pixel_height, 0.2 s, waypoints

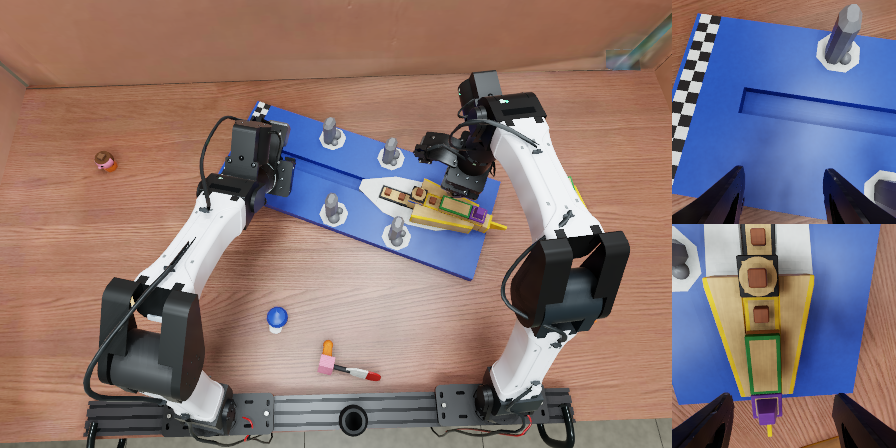R 232 758 377, -1 100 9, 37 -8 92, 57. L -117 770 415, 15 77 62, 97 0 -23, 47. Camera 909, 0 93 36, 100 0 0

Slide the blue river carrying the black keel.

R459178158502501502501 L291149143503504499499
